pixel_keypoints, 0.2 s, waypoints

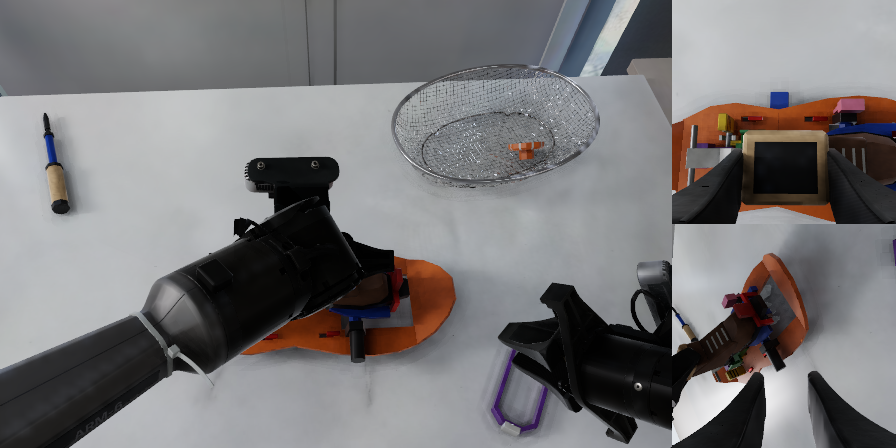R 174 114 514, -54 -5 84, 49 79 36, 26. L -36 39 572, -9 7 99, 100 -1 9, 48. Camera 643, 0 -56 -83

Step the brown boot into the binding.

R816737500675653498695710502 L473556498477556495455556501
